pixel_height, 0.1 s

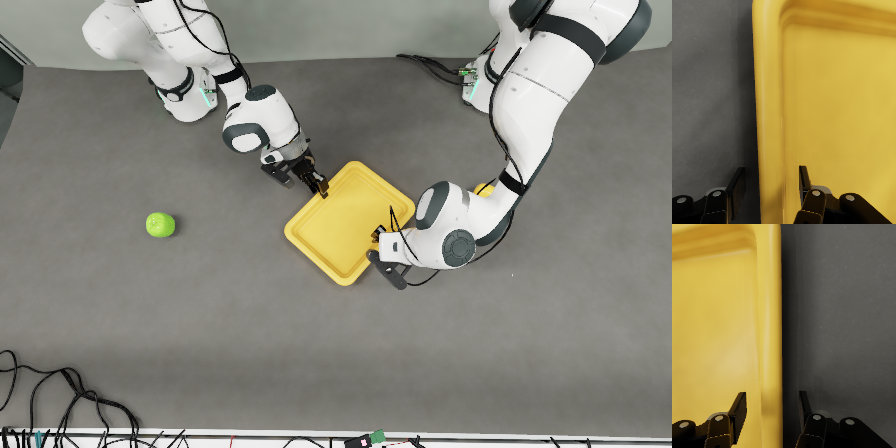R -88 900 435, 31 91 -28, -67 42 61, 48. L 93 904 263, -31 91 29, -67 -42 61, 48. Camera 934, -4 94 34, 100 4 0

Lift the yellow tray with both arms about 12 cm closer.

R320192034500500500500 L382245032500500500499
